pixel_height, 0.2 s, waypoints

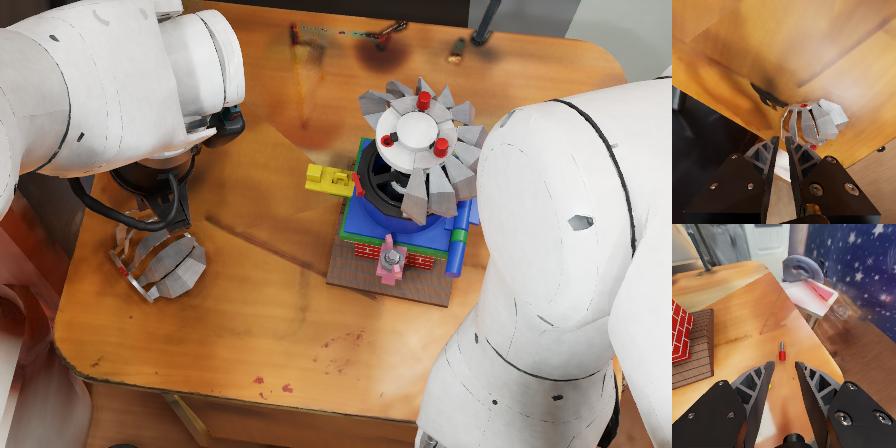R 198 880 238, 36 73 58, 85 0 -52, 28. L -193 845 389, -25 97 3, 40 13 -91, 8. Camera 924, 0 92 39, 100 0 0

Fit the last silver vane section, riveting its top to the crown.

R539355041504499497501 L139193079500500500499
